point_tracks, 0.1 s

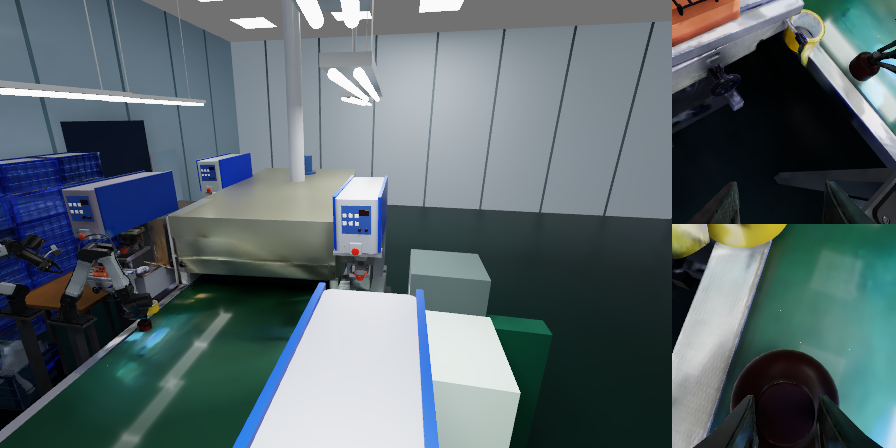R -1056 507 1822, -8 59 80, 99 -4 13, 32. L -1478 251 1784, 62 59 51, 65 -4 -76, 42. Camera 1119, 0 -95 -31
0: (133.5, 308.5, 1.725)
1: (137.4, 317.3, 1.818)
2: (147.5, 316.5, 1.825)
10: (35.0, 259.0, 1.723)
11: (59.5, 271.4, 1.760)
12: (59.2, 270.6, 1.807)

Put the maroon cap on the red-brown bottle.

0: (133.6, 309.0, 1.726)
1: (134.3, 318.4, 1.815)
2: (150.0, 317.2, 1.827)
10: (35.0, 258.9, 1.723)
11: (59.5, 271.4, 1.761)
12: (59.2, 270.6, 1.807)
